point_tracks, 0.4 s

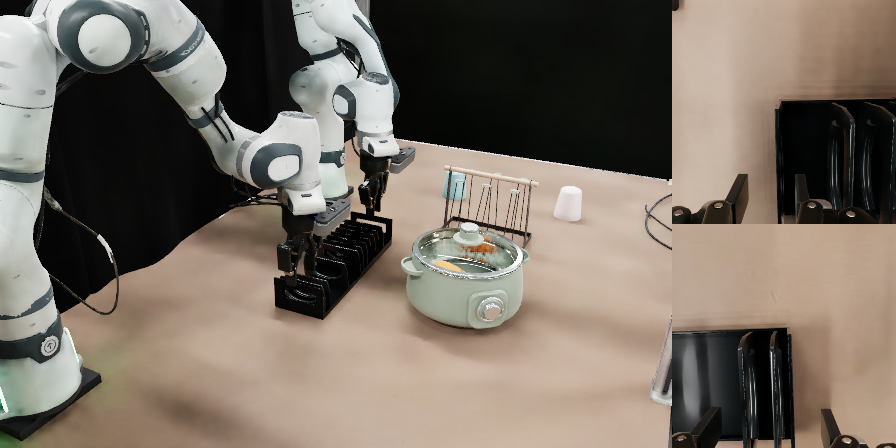R -75 110 1358, 0 91 41, -47 36 -81, 72. L 99 -38 1669, 1 90 43, -46 38 -80, 36. Camera 761, 0 -91 -42
0: (299.9, 224.4, 1.309)
1: (311.8, 266.5, 1.396)
2: (289.8, 284.7, 1.321)
10: (374.2, 166.8, 1.617)
11: (369.2, 213.5, 1.646)
12: (377.8, 205.8, 1.691)

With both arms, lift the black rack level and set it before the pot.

0: (298.8, 190.7, 1.281)
1: (311.0, 235.2, 1.369)
2: (288.7, 252.6, 1.294)
10: (374.5, 139.3, 1.584)
11: (369.0, 187.4, 1.612)
12: (377.9, 180.5, 1.657)
